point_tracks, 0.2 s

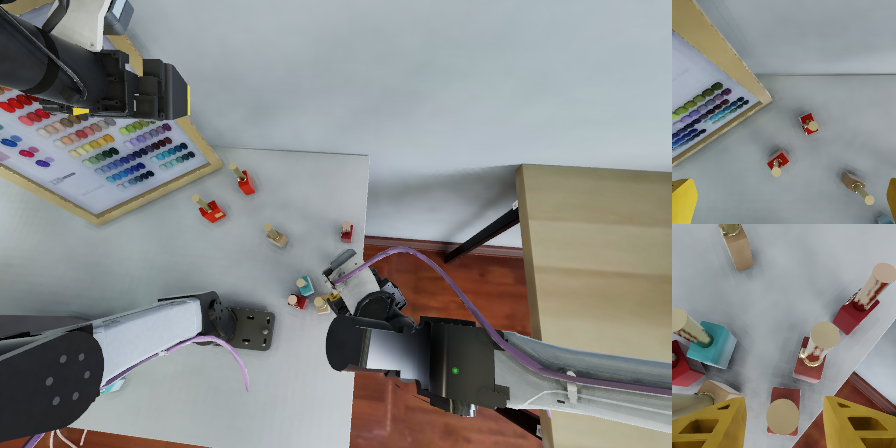R 20 102 514, -40 -31 86, 79 -60 15, 35. L -251 -159 388, 9 -14 99, 99 7 -8, 93. Camera 606, -6 -31 -95
0: (386.0, 327.1, 0.410)
1: (335.1, 294.6, 0.510)
2: (360.4, 274.3, 0.518)
10: (43.0, 64.8, 0.270)
11: (182.6, 102.1, 0.384)
12: (99.5, 98.5, 0.393)

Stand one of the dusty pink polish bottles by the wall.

0: (383.5, 324.6, 0.422)
1: (334.2, 295.3, 0.522)
2: (358.1, 275.2, 0.531)
